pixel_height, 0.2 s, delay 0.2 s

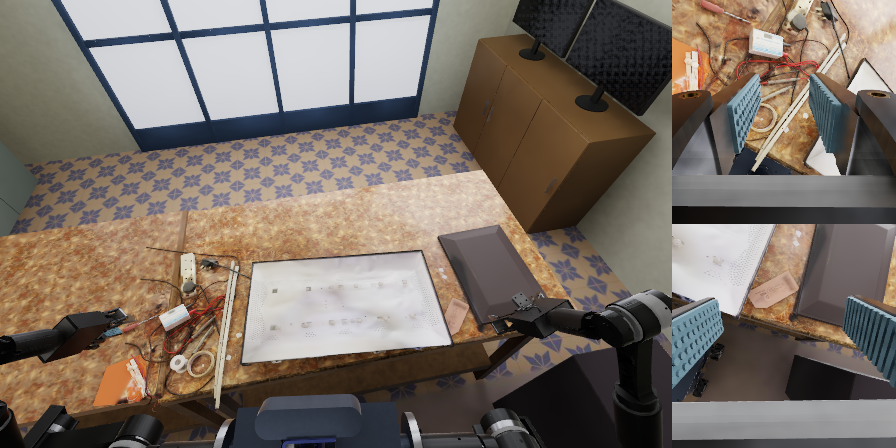R 430 835 370, -1 88 48, 88 -23 42, 78. L -579 828 338, 0 87 49, 69 -35 63, 35. Camera 1195, -2 78 63, 100 2 0

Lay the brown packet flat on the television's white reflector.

R486306262475548519501 L119320291482457480502
